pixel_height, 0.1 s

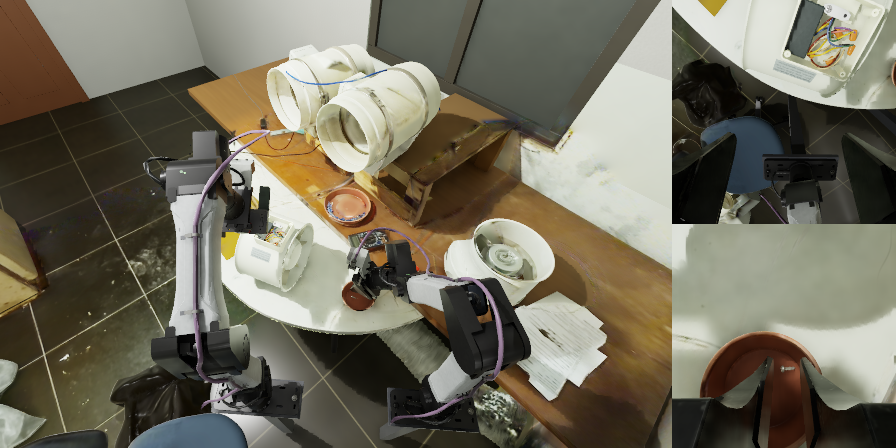R 74 816 418, -76 57 31, 34 -5 94, 22. L -195 546 407, 3 89 46, 100 -2 -4, 87. Camera 827, 2 78 62, 100 -2 0

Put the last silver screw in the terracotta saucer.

R354290012491499506507 L243232281500500500501
